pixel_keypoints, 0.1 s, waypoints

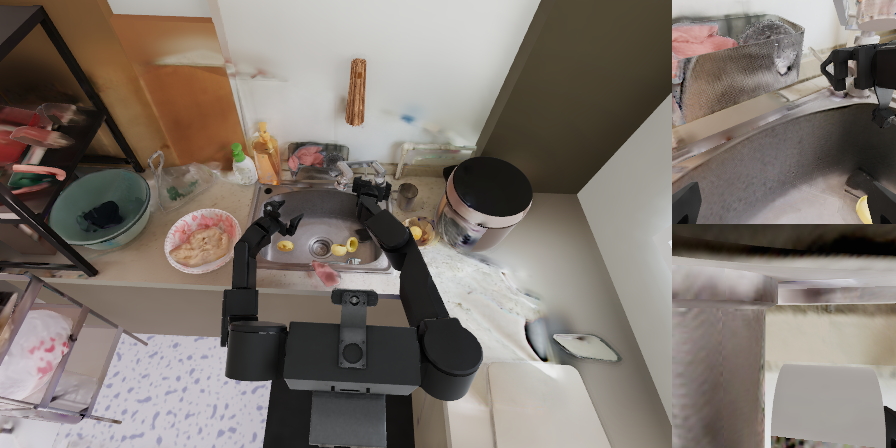R 150 -172 1439, 22 -59 77, -97 -21 11, 100. L -158 -52 1285, 62 -56 55, 78 54 -33, 87. Camera 1170, 1 -55 -84

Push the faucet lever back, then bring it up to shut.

R533462503552442502523434504 L432506499468490497444465500
